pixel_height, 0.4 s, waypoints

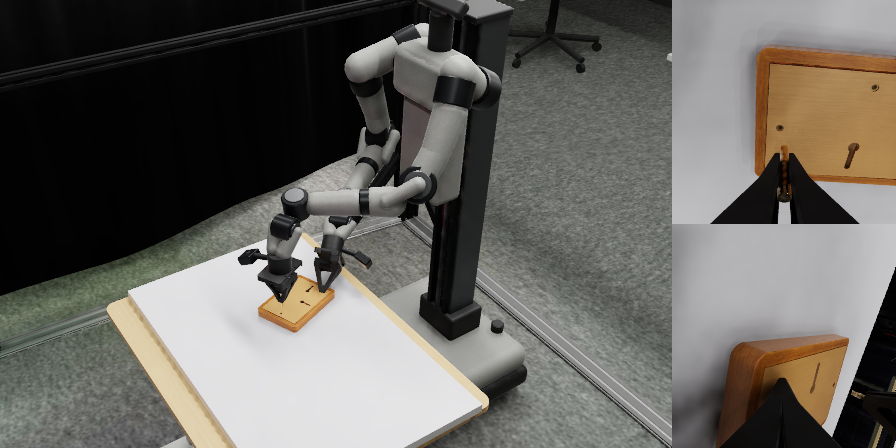R -33 1263 1558, -21 60 -77, -16 -80 -58, 0. L -132 1222 1471, 0 100 0, 50 0 87, 6. Camera 1292, 0 56 83, 100 0 0

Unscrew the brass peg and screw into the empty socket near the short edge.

R324291013505501499500 L282301061500501500494
